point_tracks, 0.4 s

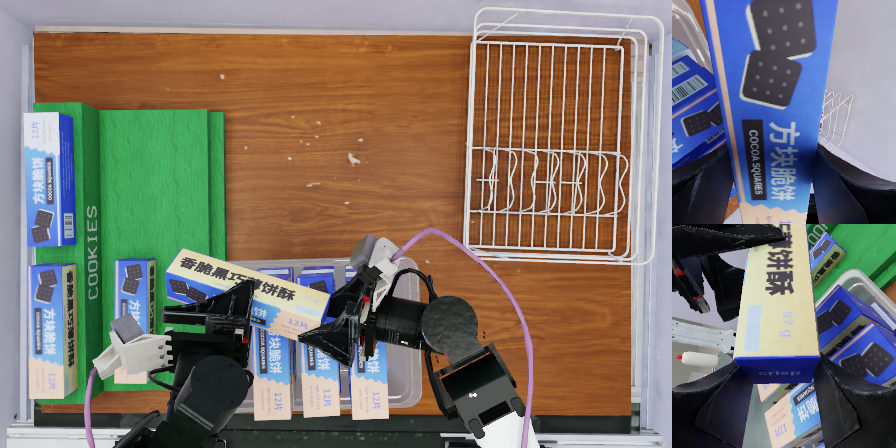R -31 128 687, -96 -17 21, 27 -62 74, 44. L -123 100 683, -2 -69 72, 15 -72 -68, 53. Camera 971, 0 2 -100
0: (402.6, 340.7, 0.661)
1: (304.5, 340.4, 0.663)
2: (319.3, 303.3, 0.711)
10: (230.8, 384.5, 0.596)
11: (243.0, 282.8, 0.658)
12: (241.5, 317.5, 0.708)

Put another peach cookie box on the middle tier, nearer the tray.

0: (402.7, 339.9, 0.662)
1: (300.9, 349.5, 0.653)
2: (322.8, 294.8, 0.723)
10: (232.7, 383.0, 0.600)
11: (246.5, 292.7, 0.677)
12: (245.7, 307.6, 0.698)
